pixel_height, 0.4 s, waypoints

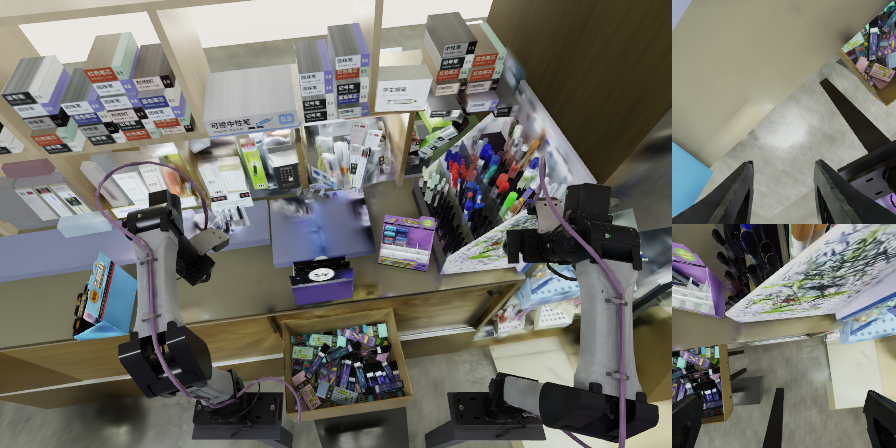R 395 697 408, -1 87 49, 100 1 0, 90. L -341 772 392, 0 100 9, 80 5 -59, 34. Camera 1016, -2 83 56, 100 3 0

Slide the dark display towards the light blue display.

L270265246507545498505
